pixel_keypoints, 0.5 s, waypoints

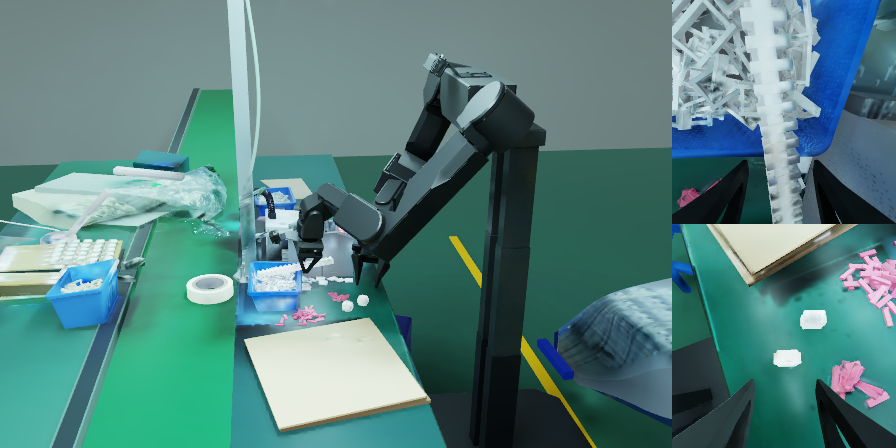R 81 151 1988, -19 93 -32, -96 -10 27, 48. L -86 107 2054, -15 83 54, -21 -56 80, 50. Camera 877, 0 -94 -34

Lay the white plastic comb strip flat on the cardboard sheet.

R539522500544588500517584501 L475505500467550499472571502
